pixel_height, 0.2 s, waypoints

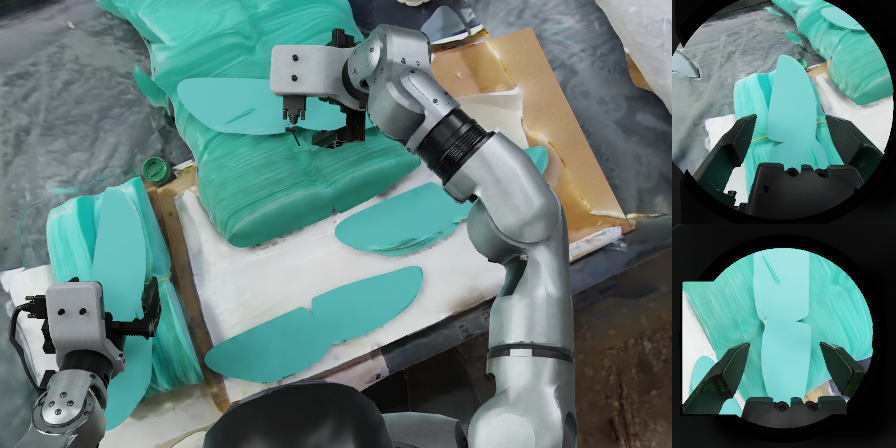R -39 793 234, -45 89 3, 6 0 100, 82. L -266 789 28, 0 65 76, 100 0 0, 82. Camera 854, -3 99 12, 100 3 0

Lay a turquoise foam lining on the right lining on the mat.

R321104054500501500500 L118286059500501500500
